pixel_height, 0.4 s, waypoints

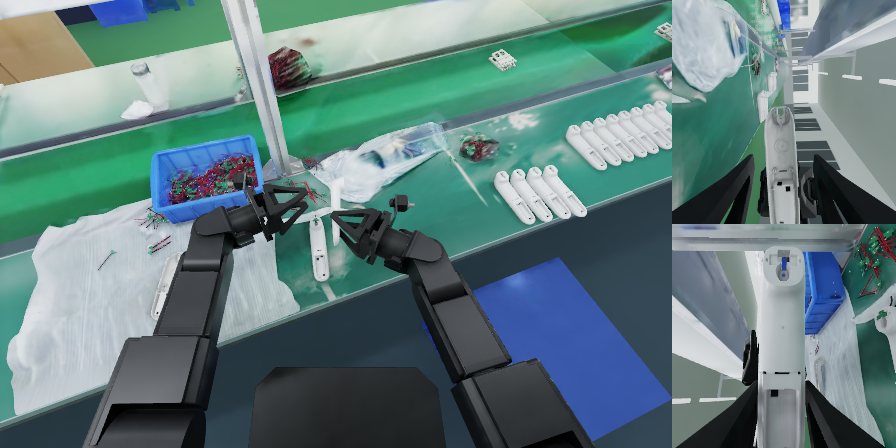R -1 485 284, -88 3 47, 3 100 -1, 34. L -71 478 328, 88 5 47, 7 -100 -3, 46. Base. Camera 626, -1 87 50, 100 1 0

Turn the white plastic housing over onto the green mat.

R340224131500500484489 L277211141504503517501
